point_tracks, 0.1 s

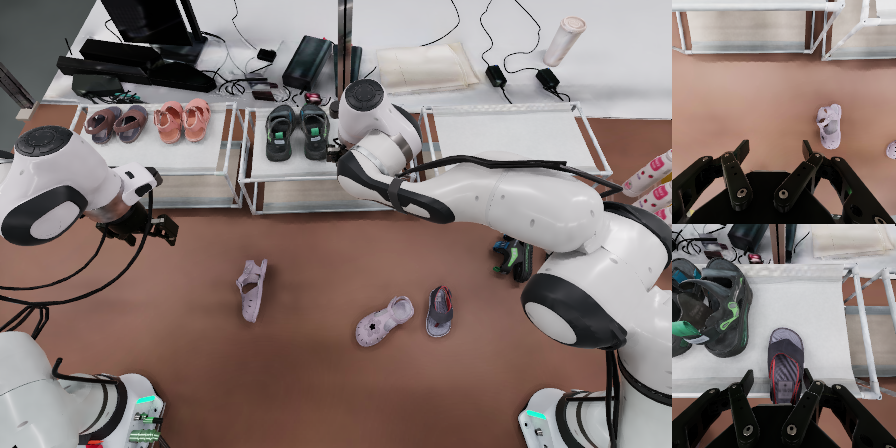R 45 -168 988, -1 15 99, 100 -6 2, 80. L -418 42 834, 1 46 89, 100 -1 0, 83. Camera 1012, 0 -46 -89
0: (355.6, 146.4, 0.870)
1: (334.2, 163.3, 0.987)
2: (371.0, 161.1, 0.989)
10: (126.7, 217.7, 0.727)
11: (176.3, 242.3, 0.833)
12: (131.5, 242.6, 0.834)

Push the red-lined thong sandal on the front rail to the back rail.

0: (363.1, 168.0, 0.833)
1: (341.0, 180.2, 0.952)
2: (377.6, 178.8, 0.953)
10: (126.7, 217.7, 0.727)
11: (176.4, 242.3, 0.833)
12: (131.3, 242.6, 0.834)
